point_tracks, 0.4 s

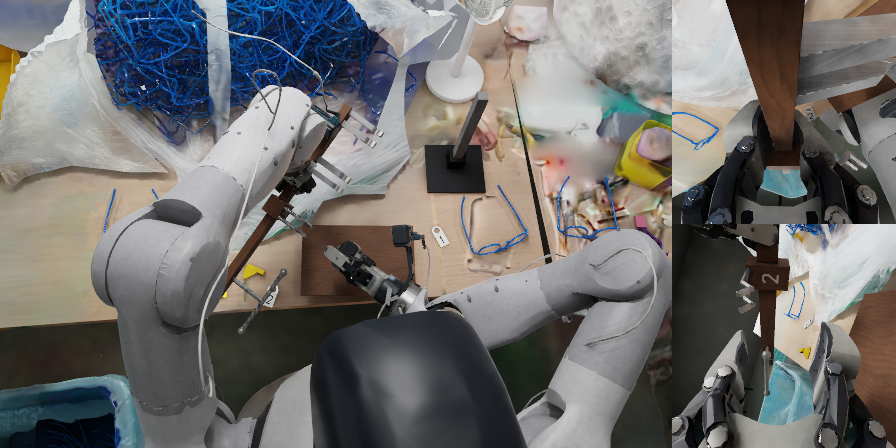R -4 50 1025, -79 -56 24, 27 3 96, 60. L -78 -71 1034, -2 30 95, 79 58 -17, 17. Camera 1144, 0 -34 -94
0: (386.2, 289.7, 0.997)
1: (327.5, 251.7, 0.987)
2: (339.3, 250.9, 1.064)
10: (290.1, 159.3, 0.920)
11: (301.9, 191.8, 1.031)
12: (286.2, 180.4, 1.038)

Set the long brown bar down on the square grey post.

0: (381.2, 292.5, 0.996)
1: (322.1, 255.2, 0.981)
2: (332.5, 254.4, 1.059)
10: (298.7, 156.2, 0.918)
11: (306.9, 185.9, 1.030)
12: (298.4, 180.0, 1.034)
